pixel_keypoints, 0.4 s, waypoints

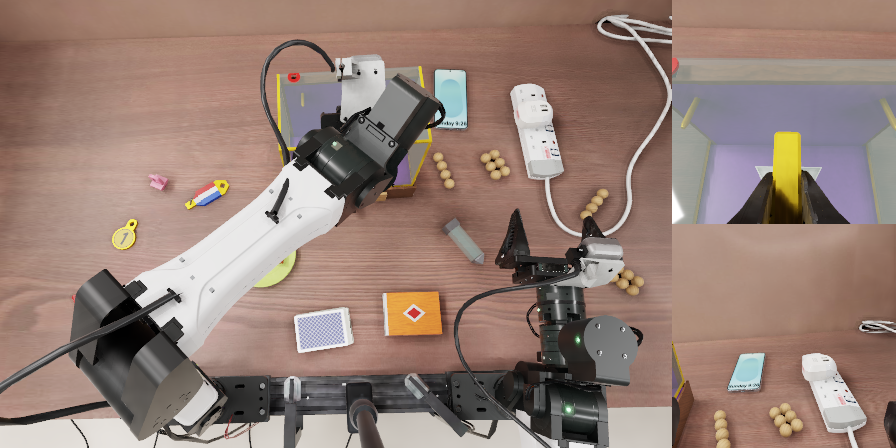R 307 -3 603, 7 -94 32, 100 8 2, 96. L 27 -161 624, -7 -54 84, 100 -7 3, 12. Camera 785, -1 -30 -95

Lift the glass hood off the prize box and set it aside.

L528379475526328475512329476
